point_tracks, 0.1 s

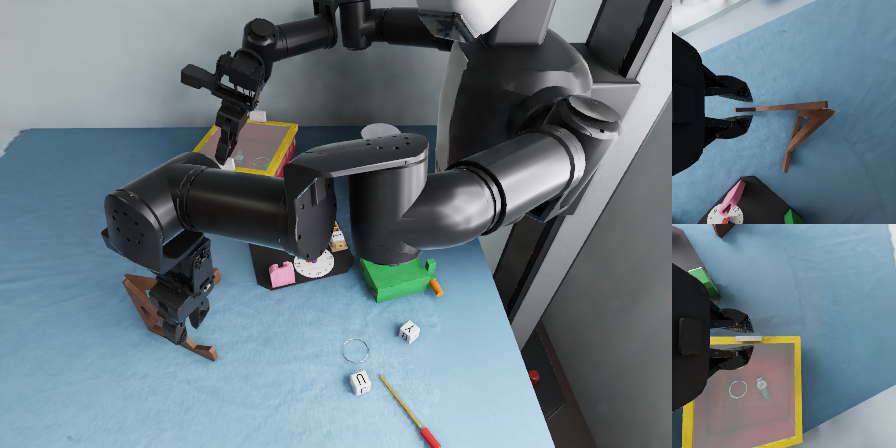R -289 -169 1085, -34 63 70, 20 -67 71, 23. L -263 190 746, -19 64 74, 48 -60 64, 24. Camera 724, 0 -73 -68
0: (232.2, 121.6, 1.001)
1: (221.2, 163.6, 1.069)
2: (227.7, 154.2, 1.100)
10: (183.8, 296.1, 0.657)
11: (197.5, 321.4, 0.760)
12: (180.0, 340.3, 0.732)

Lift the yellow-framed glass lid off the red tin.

0: (231.8, 124.7, 1.007)
1: (221.0, 166.4, 1.075)
2: (227.6, 156.8, 1.107)
10: (183.6, 296.2, 0.657)
11: (197.4, 321.3, 0.760)
12: (179.8, 340.3, 0.732)
